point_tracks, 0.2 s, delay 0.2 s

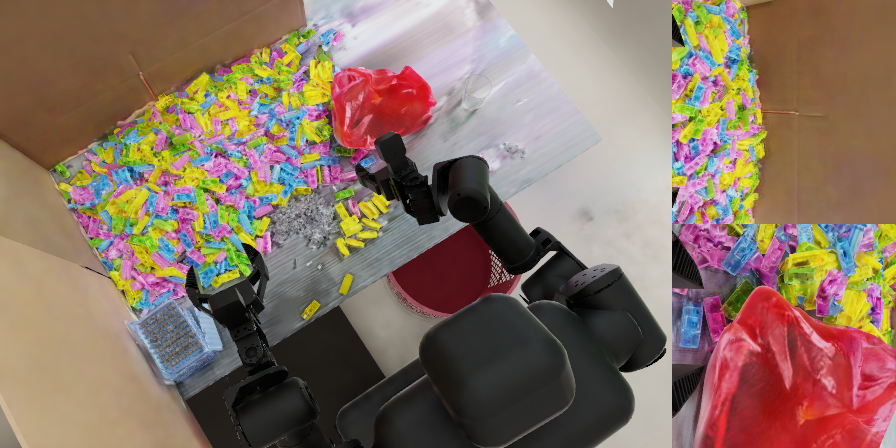R 82 -141 1359, -37 -39 84, 85 -51 13, 58. L -221 50 1120, -40 -76 52, 91 -41 9, 94. Camera 1326, -1 -26 -97
0: (396.9, 179.1, 1.259)
1: (357.9, 170.1, 1.354)
2: (386.9, 152.8, 1.365)
10: (237.0, 304.8, 1.058)
11: (245.3, 238.3, 1.125)
12: (188.2, 264.1, 1.115)

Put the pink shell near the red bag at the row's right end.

0: (393.7, 177.1, 1.264)
1: (355.2, 168.2, 1.359)
2: (383.8, 151.0, 1.369)
